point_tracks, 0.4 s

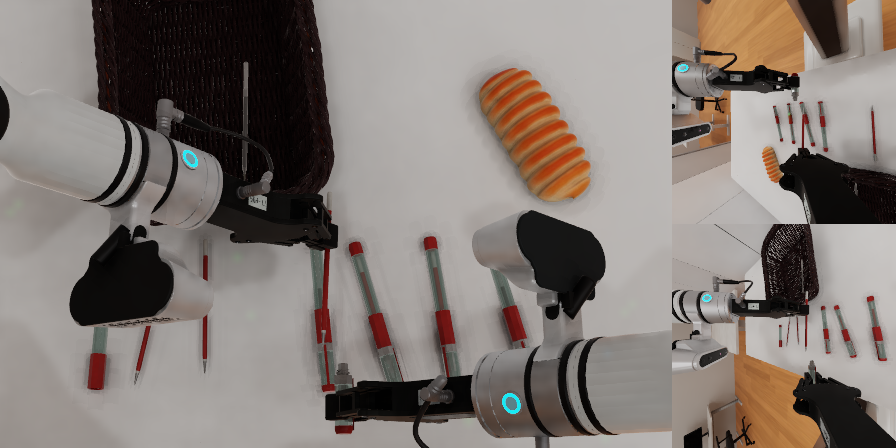R 9 140 697, -70 20 68, 71 20 67, 13. L -10 10 740, 64 24 73, -77 15 62, 3. Camera 848, -1 -28 -96
0: (474.7, 396.9, 0.615)
1: (332.4, 406.3, 0.686)
2: (363.1, 409.1, 0.708)
10: (214.7, 198.1, 0.652)
11: (312.6, 238.4, 0.747)
12: (334.5, 234.3, 0.733)

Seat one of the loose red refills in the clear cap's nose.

0: (474.7, 396.5, 0.615)
1: (338.7, 406.6, 0.690)
2: (357.1, 408.3, 0.704)
10: (215.1, 213.6, 0.655)
11: (326.6, 247.9, 0.742)
12: (344.0, 242.6, 0.728)
